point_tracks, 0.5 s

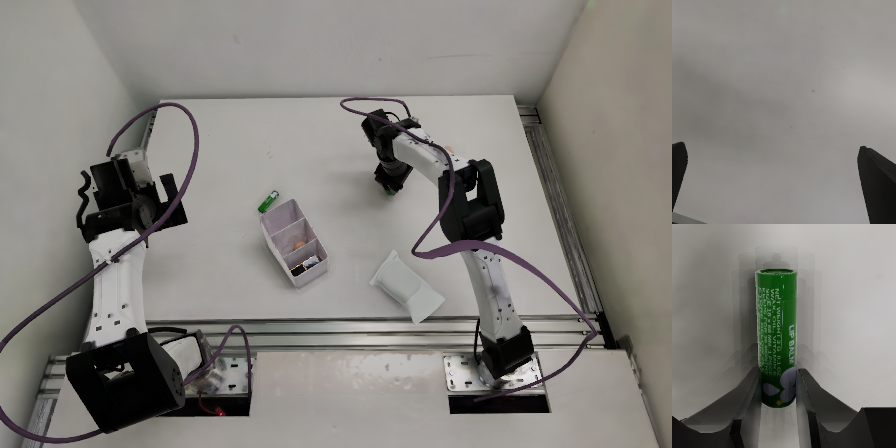R 149 -98 1112, 26 18 95, 79 52 -32, 18. L -378 -11 880, -23 -19 95, 95 -26 17, 90. Camera 939, -1 -50 -86
0: (385.3, 173.5, 0.998)
1: (386.2, 183.6, 1.118)
2: (398.3, 190.6, 1.106)
10: (143.0, 230.7, 0.765)
11: (181.7, 212.0, 0.889)
12: (127.6, 225.9, 0.870)

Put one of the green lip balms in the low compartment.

0: (375.8, 172.4, 0.914)
1: (371.4, 188.7, 1.032)
2: (377.7, 193.7, 1.028)
10: (143.0, 230.6, 0.765)
11: (181.7, 211.9, 0.889)
12: (127.6, 225.8, 0.870)
